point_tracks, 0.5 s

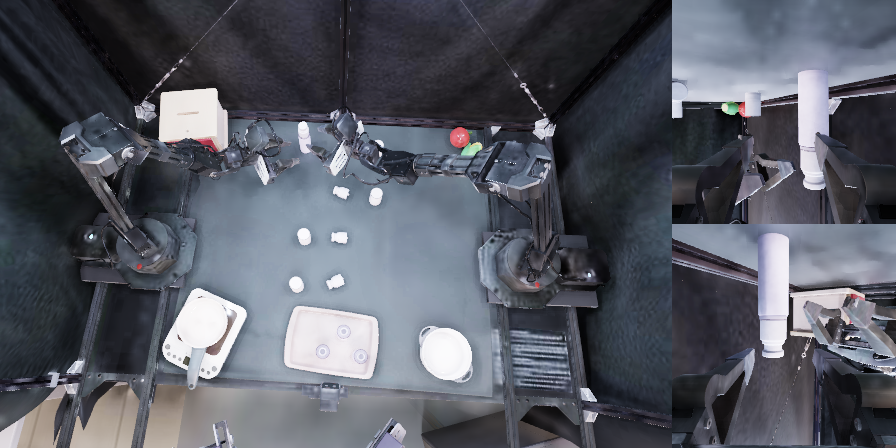R -54 -226 1023, -82 -38 43, -52 81 -27, 50. L -122 -196 1063, 85 -24 46, -40 -87 28, 51. Camera 1015, 0 -32 -95
0: (353.8, 151.5, 0.972)
1: (322.5, 127.7, 1.032)
2: (308.3, 147.9, 1.014)
10: (249.1, 159.2, 1.007)
11: (286.4, 141.4, 1.073)
12: (296.0, 162.7, 1.053)

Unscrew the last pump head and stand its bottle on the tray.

0: (354.3, 150.1, 0.978)
1: (323.1, 125.2, 1.035)
2: (308.6, 145.2, 1.016)
10: (249.7, 152.8, 1.015)
11: (285.6, 134.2, 1.081)
12: (296.1, 154.9, 1.062)
